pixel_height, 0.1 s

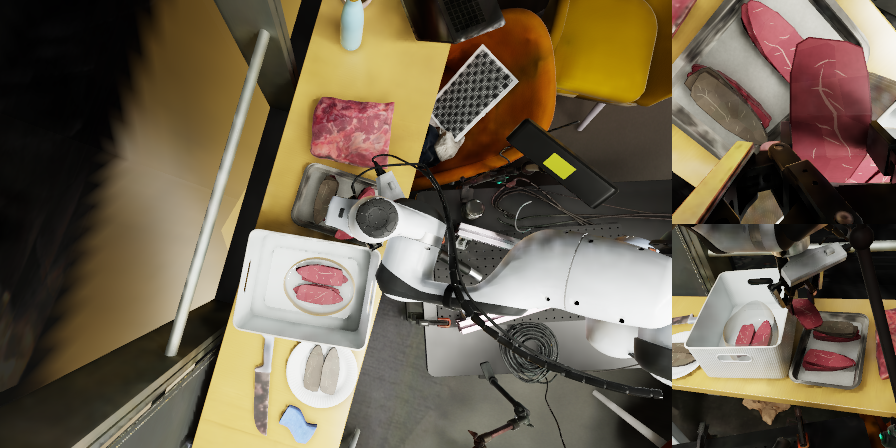R 59 944 31, -2 100 0, 47 1 -88, 56. Camera 1175, 0 100 3, 100 0 0

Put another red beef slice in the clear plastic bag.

R357226230500511497478
